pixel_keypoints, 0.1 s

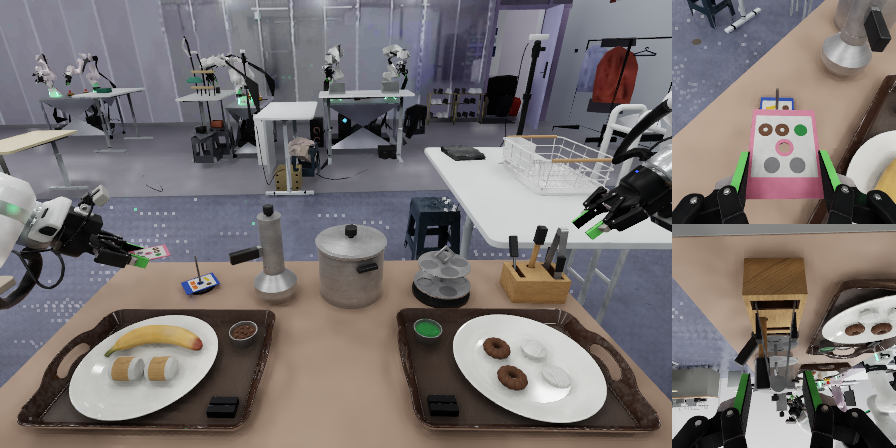R 567 8 825, -66 66 34, -5 42 -91, 52. L -448 76 833, 67 35 65, 57 32 -76, 64. Camera 555, -2 -90 -43

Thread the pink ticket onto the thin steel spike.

R797451500 L246526507307554526304543489
